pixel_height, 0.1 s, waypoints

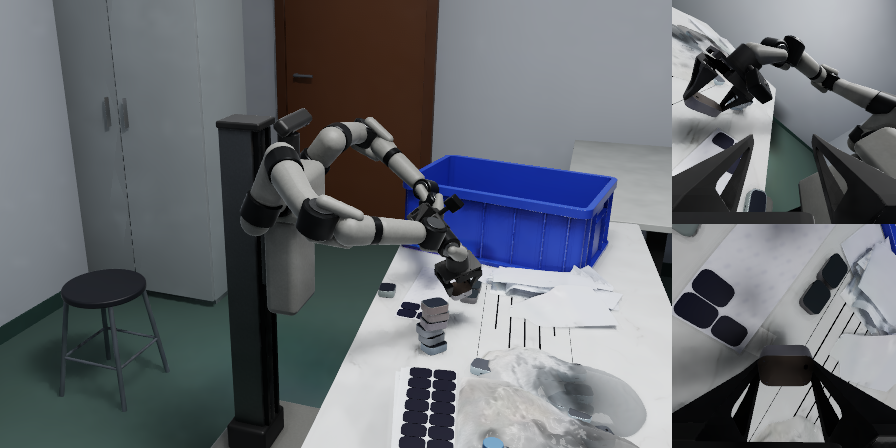R 320 779 1646, 16 90 39, 91 -29 29, 57. L 241 676 1783, -32 0 -95, -67 -71 22, 71. Base. Camera 871, 0 34 94, 100 0 0

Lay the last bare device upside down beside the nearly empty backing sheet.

R445274124539497484459 L424233194501501500501 B500500499
